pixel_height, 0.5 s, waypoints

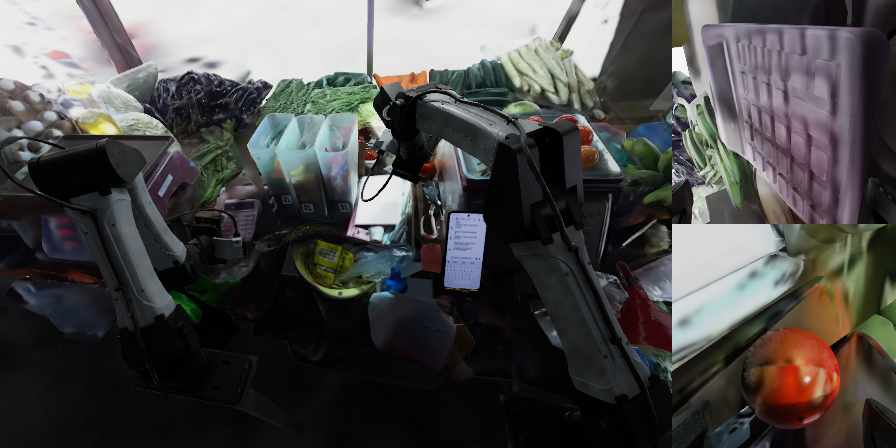R 173 479 570, 33 84 42, 50 -54 68, 74. L -361 610 492, 9 50 86, -6 86 -50, 85. Camera 651, -6 77 64, 100 7 0

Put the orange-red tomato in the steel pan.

R422171141502501495501 L226231023499497499501
